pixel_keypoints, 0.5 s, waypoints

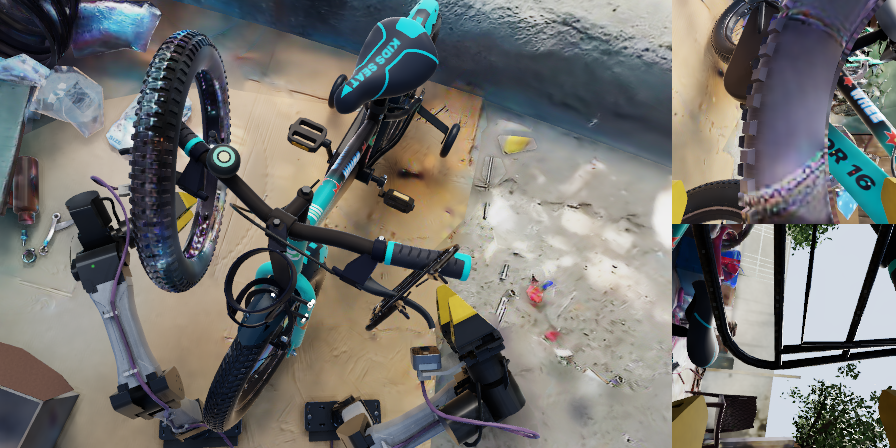R 171 112 705, -49 -87 -3, -3 6 -100, 80. L -298 -33 942, 80 -43 43, 34 -27 -90, 92. Camera 1309, 13 -27 -95

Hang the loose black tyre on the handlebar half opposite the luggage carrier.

R650711499606601500618622500 L273522488330467475333491486
